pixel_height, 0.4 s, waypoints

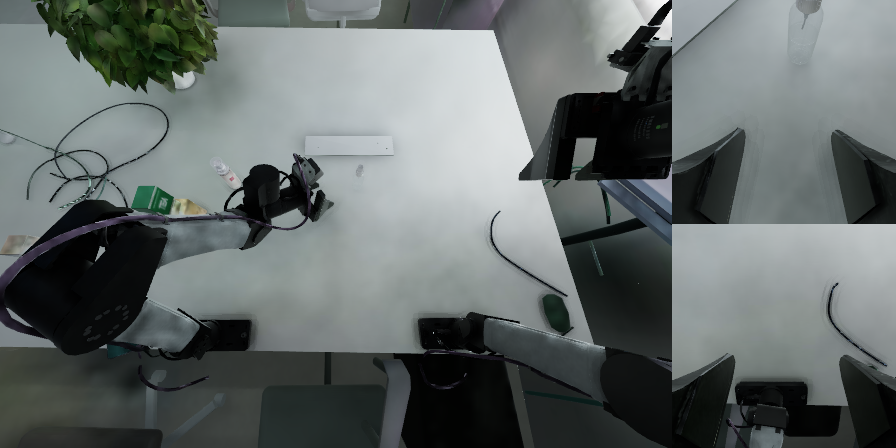R 349 297 186, 0 89 46, 100 0 0, 87. L -35 555 274, 77 36 53, 58 -6 -81, 71. Camera 611, 0 95 31, 100 0 0

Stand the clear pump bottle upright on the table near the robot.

L338184066517509484499
